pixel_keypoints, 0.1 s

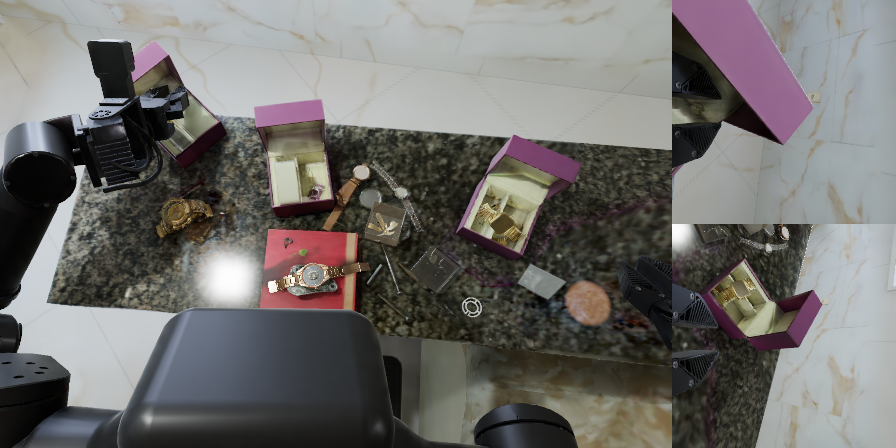R 411 64 588, -24 -57 79, 96 -27 10, 21. L -303 -242 800, 2 -55 84, 100 2 -1, 21. Camera 761, -1 -29 -96

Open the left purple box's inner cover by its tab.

R870671500786575500810564500 L315339503348307503329306503
